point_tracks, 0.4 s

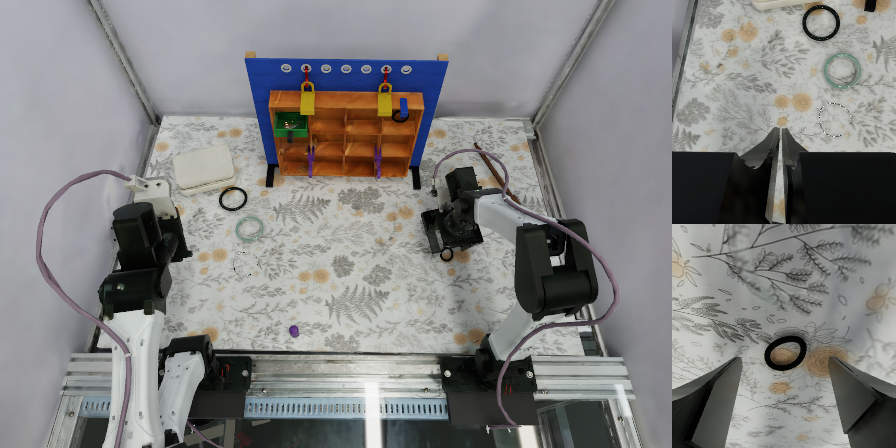R 278 60 1066, -7 27 96, 97 -20 13, 73. L -319 22 854, -13 -43 89, 99 -12 9, 4. Camera 981, 0 -50 -87
0: (464.6, 236.1, 0.951)
1: (429.8, 252.0, 1.060)
2: (464.9, 244.1, 1.072)
10: (162.4, 266.2, 0.746)
11: (182.4, 234.5, 0.855)
12: (170.1, 235.9, 0.853)

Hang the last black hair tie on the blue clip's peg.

0: (464.1, 237.2, 0.955)
1: (429.6, 253.1, 1.064)
2: (464.4, 244.8, 1.076)
10: (162.4, 266.1, 0.747)
11: (182.2, 234.5, 0.855)
12: (170.3, 235.9, 0.853)
